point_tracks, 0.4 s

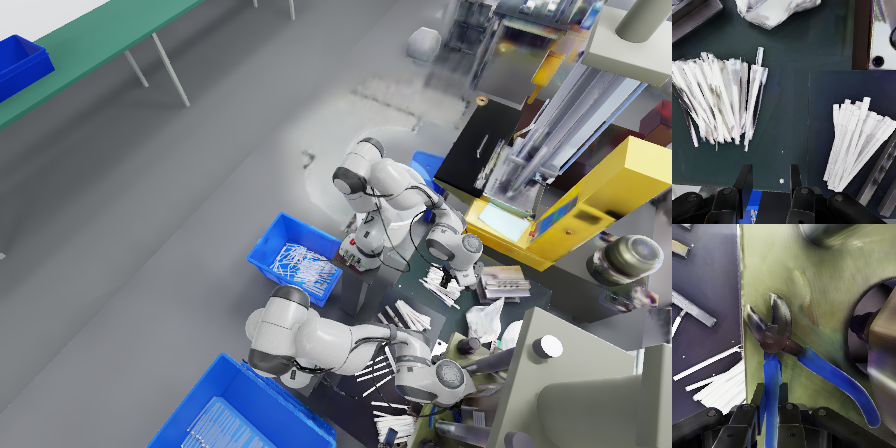R 339 597 1052, 16 63 76, 84 31 -44, 14. L 454 239 1322, 3 51 86, -51 75 -42, 33. Camera 1555, 0 -50 -87
0: (440.6, 394.3, 0.961)
1: (432.3, 399.4, 1.059)
2: (442.2, 405.0, 1.045)
10: (452.1, 269.9, 1.219)
11: (441.6, 286.0, 1.311)
12: (446.1, 275.6, 1.334)

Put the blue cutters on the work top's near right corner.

0: (417.0, 378.0, 0.981)
1: (414.4, 384.8, 1.077)
2: (420.2, 387.4, 1.068)
10: (452.1, 269.8, 1.219)
11: (441.6, 285.9, 1.311)
12: (446.1, 275.6, 1.333)
